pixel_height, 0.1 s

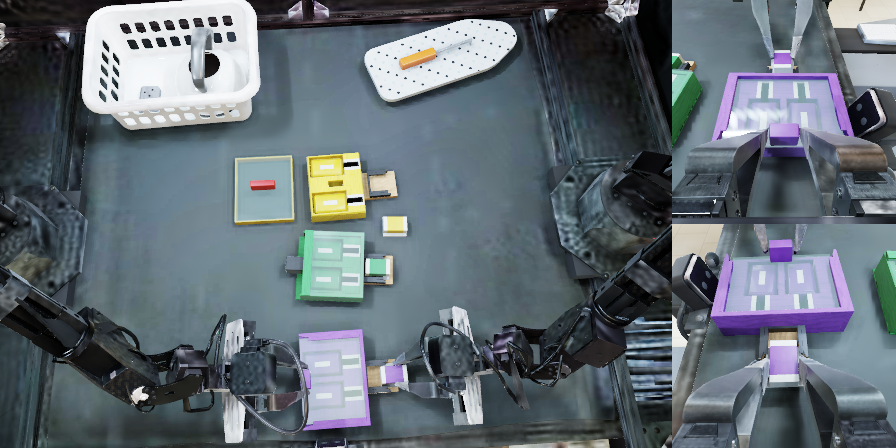R 94 798 66, -82 57 -6, -5 3 100, 23. L -48 782 56, 82 57 3, 6 -2 -100, 25. Camera 831, 0 94 34, 100 0 0

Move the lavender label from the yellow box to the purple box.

R395374034500500500477 L301379049500500500475
